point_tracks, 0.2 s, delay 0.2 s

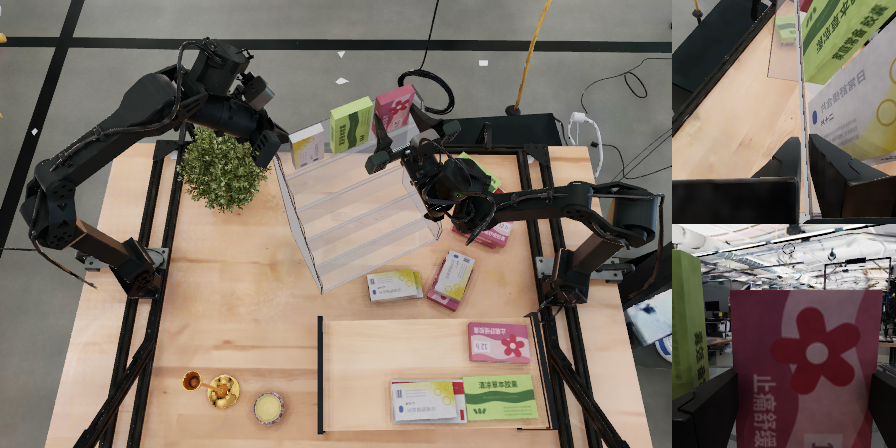R 108 -204 883, -42 -89 16, 90 -40 17, 62. L -93 -158 869, 72 15 68, 42 69 -59, 3. Camera 1058, -1 -40 -92
0: (423.8, 170.1, 0.864)
1: (374.7, 121.2, 0.876)
2: (414.0, 105.3, 0.890)
10: (226.9, 117.1, 0.787)
11: (286.9, 140.6, 0.862)
12: (282.4, 133.3, 0.876)

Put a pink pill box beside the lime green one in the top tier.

0: (423.8, 171.3, 0.868)
1: (370.9, 124.3, 0.879)
2: (417.5, 105.2, 0.895)
10: (226.9, 116.9, 0.787)
11: (286.5, 140.0, 0.863)
12: (282.6, 133.7, 0.875)
